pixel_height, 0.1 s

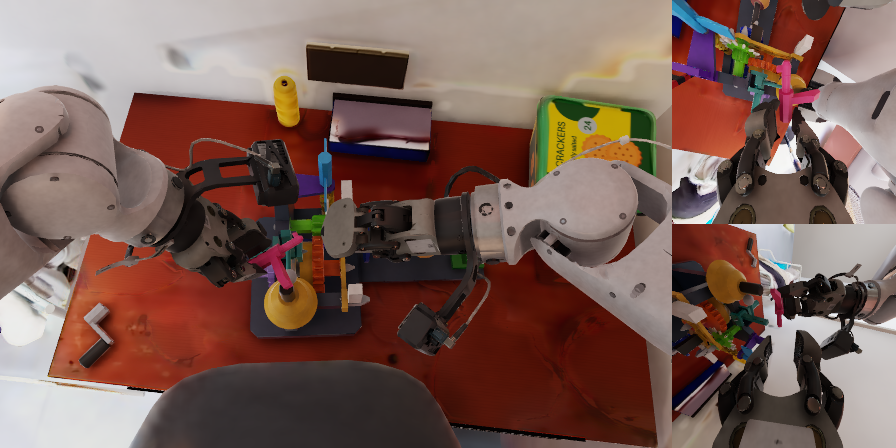R -1 512 187, -93 37 4, -37 -93 -2, 31. L -96 558 172, 47 88 -5, 31 -22 -92, 15. Camera 852, 0 93 37, 100 0 0

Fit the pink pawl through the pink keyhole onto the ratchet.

R337238340503499499501 L256262298502503501485
